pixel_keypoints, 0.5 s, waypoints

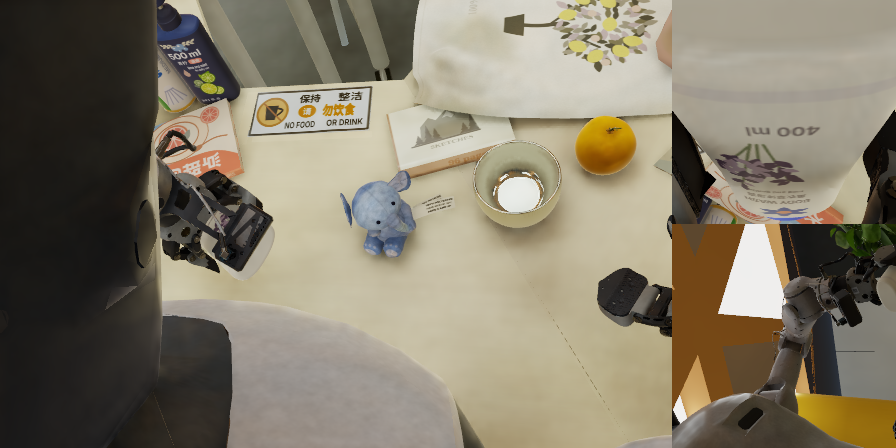R 277 25 652, -76 -61 23, -14 50 86, 120. L -129 13 857, 50 30 81, -51 86 -1, 81. Camera 852, -27 -45 -85

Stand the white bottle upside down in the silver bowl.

R883662500832481497756588503 L410347438500437390512360397
